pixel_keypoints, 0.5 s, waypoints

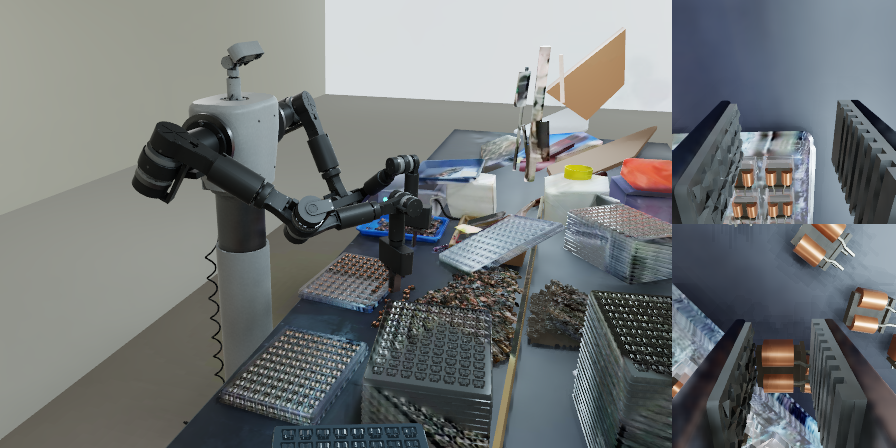R 181 193 1886, 0 94 34, 42 31 -85, 20. L 253 62 2114, -1 94 34, 89 16 -42, 33. Camera 874, 0 -94 -34

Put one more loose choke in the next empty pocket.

R559534498556585496561591500 L574478500578529501566525499
